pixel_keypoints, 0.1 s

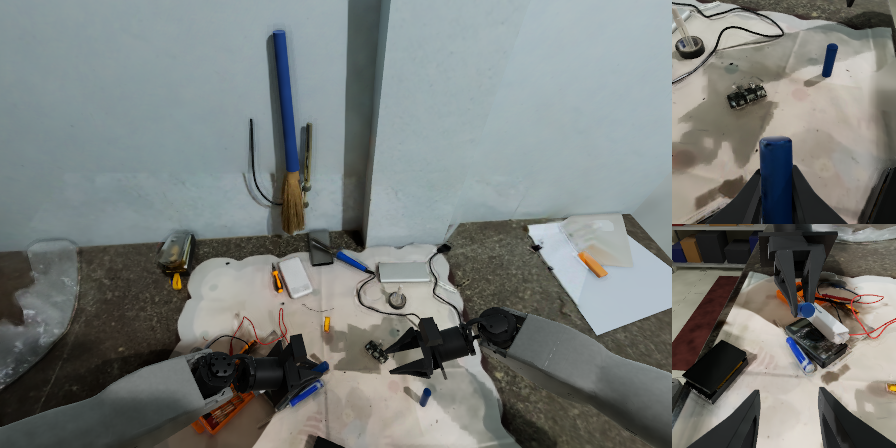R 114 274 664, -93 34 14, -16 -72 68, 37. L -42 306 690, 82 20 54, 29 66 -69, 17. Base. Camera 850, 0 -69 -72

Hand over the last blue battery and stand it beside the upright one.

R609678501554727496547681502 L436723503491729500489713486
